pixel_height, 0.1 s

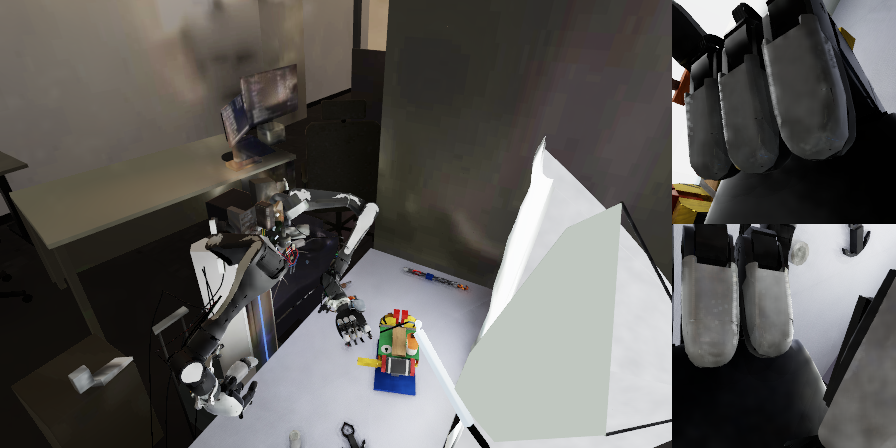R -225 901 686, 77 19 61, 4 -97 25, 54, tips 32 114 77, 35 35 82, 22 77 10, 38 76 -3, 52 74 -17. L 80 831 824, 60 -67 -43, 26 67 -69, 28, tips 33 -96 74, 33 -41 76, 21 -71 12, 35 -70 -1, 51 -70 -13. Camera 1092, 0 53 85, 100 0 0

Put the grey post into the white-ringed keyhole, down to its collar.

R253374191500500500506t500499500i500501500m500500500 L361318256510503485505t500501500i500500500r500500500
